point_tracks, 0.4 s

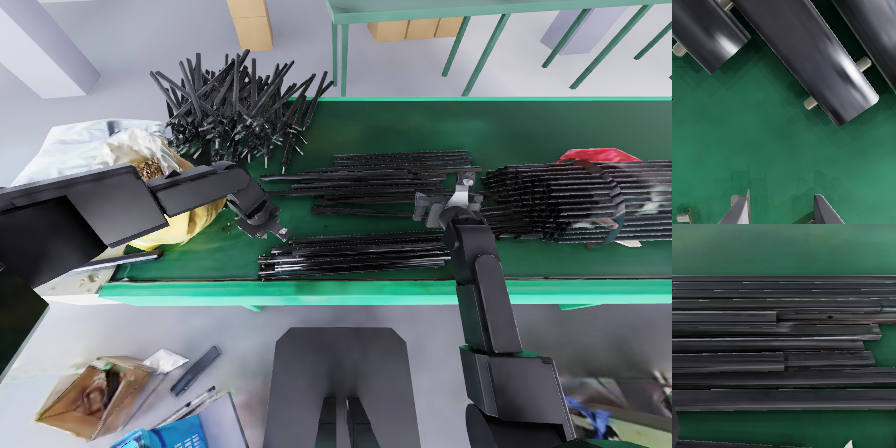R 263 -73 552, 2 -61 79, 100 -1 -3, 99. L -200 22 625, 0 49 87, -59 70 -39, 27. Base. Camera 586, 0 -50 -87
0: (457.9, 224.2, 0.456)
1: (414.3, 196.3, 0.554)
2: (461.1, 195.5, 0.550)
10: (254.0, 209.2, 0.521)
11: (261.7, 237.5, 0.616)
12: (273.3, 225.9, 0.635)
base: (0.000, 0.000, 0.000)

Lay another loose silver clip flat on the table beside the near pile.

0: (457.8, 224.2, 0.457)
1: (414.2, 196.3, 0.554)
2: (461.0, 195.6, 0.550)
10: (256.4, 213.5, 0.532)
11: (267.3, 237.7, 0.632)
12: (272.1, 232.8, 0.640)
